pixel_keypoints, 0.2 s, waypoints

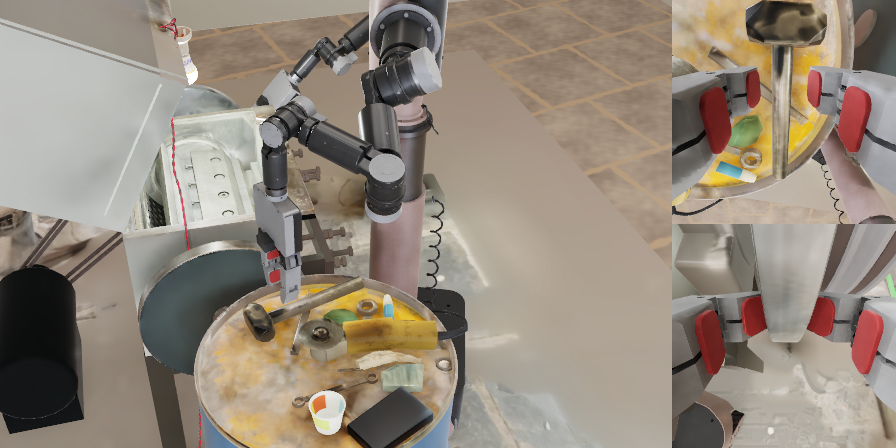R -312 -282 2795, -65 69 33, -24 -59 77, 20. L -124 148 1901, 0 79 62, -48 -54 69, 55. Base. Head 14 58. Camera 1378, 0 -79 -61

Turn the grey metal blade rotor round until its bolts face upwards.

R430335500408378501407372499 L444536500440583499452610501 B500500499 E499501
